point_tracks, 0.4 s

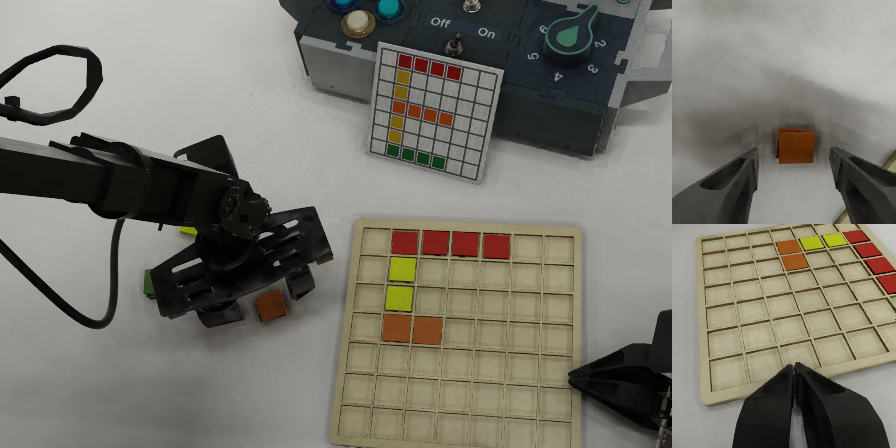R 211 134 699, -70 3 71, 35 -86 37, 0. L -65 73 767, 15 42 89, 94 -34 1, 47. Camera 729, -14 -43 -89
0: (731.6, 399.0, 0.613)
1: (581.3, 392.4, 0.695)
2: (586.8, 370.5, 0.703)
10: (232.5, 251.5, 0.660)
11: (299.6, 289.9, 0.767)
12: (232.3, 314.3, 0.767)

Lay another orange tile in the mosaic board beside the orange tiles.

0: (730.7, 398.9, 0.615)
1: (581.8, 393.2, 0.697)
2: (587.2, 371.3, 0.705)
10: (235.2, 252.3, 0.666)
11: (301.6, 290.2, 0.774)
12: (234.3, 314.9, 0.773)
